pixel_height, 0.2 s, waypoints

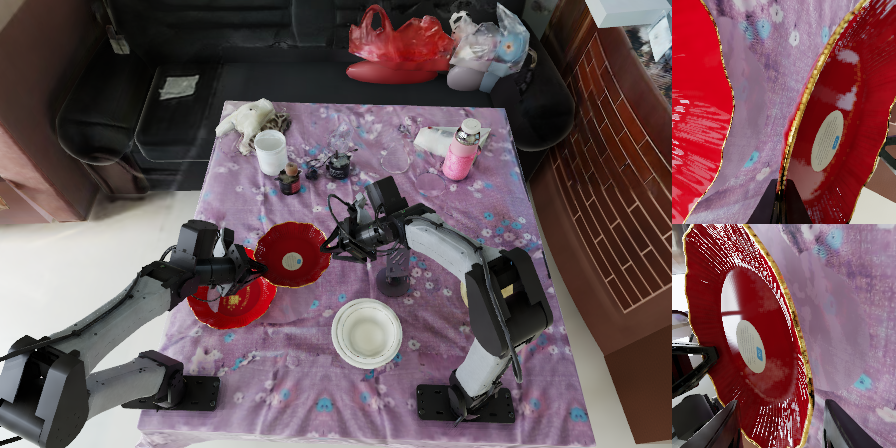R -8 806 445, -78 63 1, 63 78 -2, 40. L -165 826 409, 66 66 36, 57 -75 33, 3. Camera 948, 0 84 54, 100 0 0

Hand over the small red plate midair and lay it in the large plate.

R339249152499501498508 L262268126502502498497
